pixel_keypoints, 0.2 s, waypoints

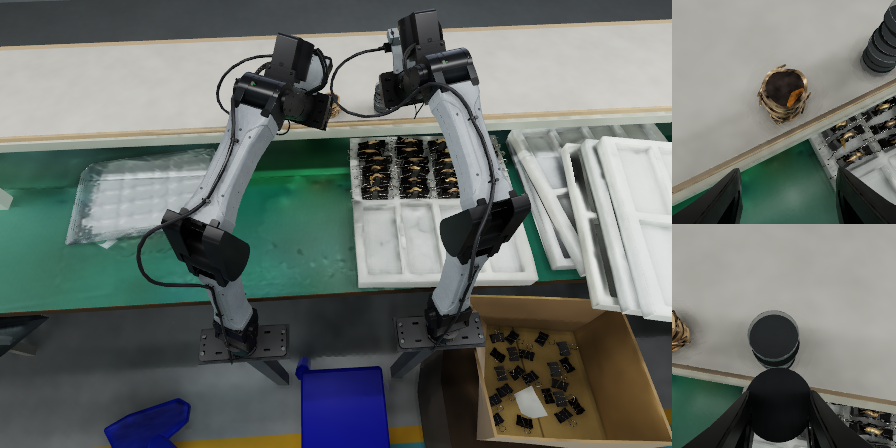R 125 -283 801, -15 -21 97, 97 -21 10, 33. L -44 -245 796, 26 -21 94, 93 33 -19, 57. Camera 918, 0 -48 -88

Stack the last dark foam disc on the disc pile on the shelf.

R577278489545293488566286489 L459321500497338499462321501
